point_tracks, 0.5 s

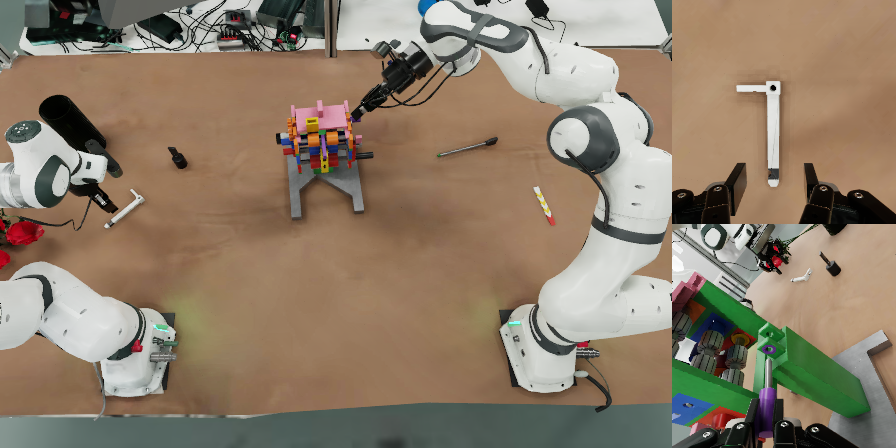R 55 -290 1130, -75 63 19, -8 -36 93, 15. L -640 -59 1197, 3 38 93, 72 63 -28, 47. Camera 1172, 0 -39 -92
0: (391.9, 83.0, 1.108)
1: (357.6, 115.4, 1.114)
2: (356.0, 113.7, 1.147)
10: (83.0, 183.2, 1.086)
11: (114.7, 210.4, 1.187)
12: (101.0, 195.8, 1.206)

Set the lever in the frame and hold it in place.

0: (392.0, 83.0, 1.108)
1: (357.3, 114.9, 1.121)
2: (356.4, 114.0, 1.139)
10: (84.8, 185.1, 1.099)
11: (116.3, 211.3, 1.202)
12: (102.7, 196.6, 1.220)
